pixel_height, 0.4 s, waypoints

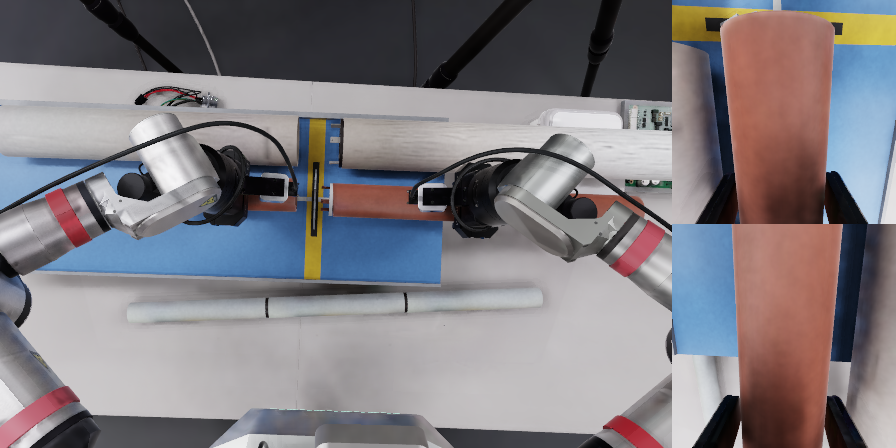R 236 877 19, -16 98 -8, 3 9 100, 57. L -147 880 39, 15 98 -9, -3 -8 -100, 57. Camera 1095, 2 100 -2, 100 -2 0

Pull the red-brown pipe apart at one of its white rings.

R378231217501501500459 L147196214499501500459
